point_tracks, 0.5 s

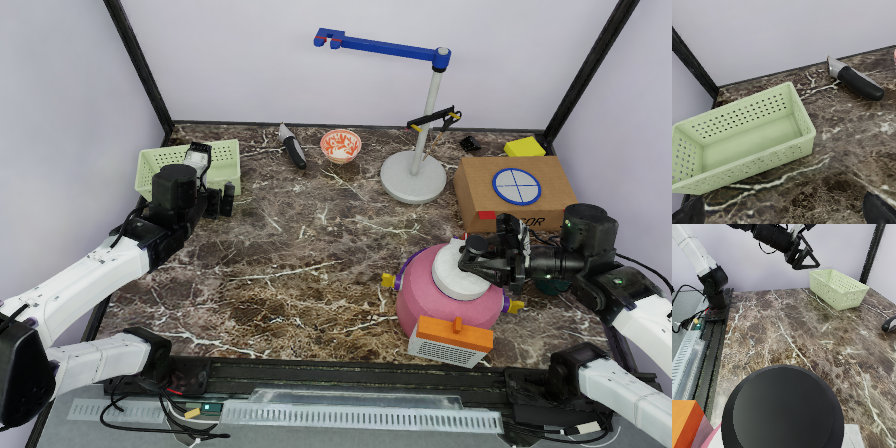R 232 60 719, -95 -3 31, 21 -80 56, 26. L -277 -89 859, -1 -50 87, 97 19 13, 91. Camera 863, 0 -56 -83
0: (542.0, 262.1, 0.681)
1: (466.5, 269.1, 0.706)
2: (467.4, 247.0, 0.732)
10: (187.9, 208.6, 0.755)
11: (231.5, 187.5, 0.866)
12: (178.2, 176.7, 0.852)

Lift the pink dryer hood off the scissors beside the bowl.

0: (553.3, 249.4, 0.647)
1: (473.6, 250.6, 0.680)
2: (473.9, 240.8, 0.691)
10: (187.8, 208.6, 0.755)
11: (231.4, 187.4, 0.866)
12: (178.1, 176.7, 0.852)
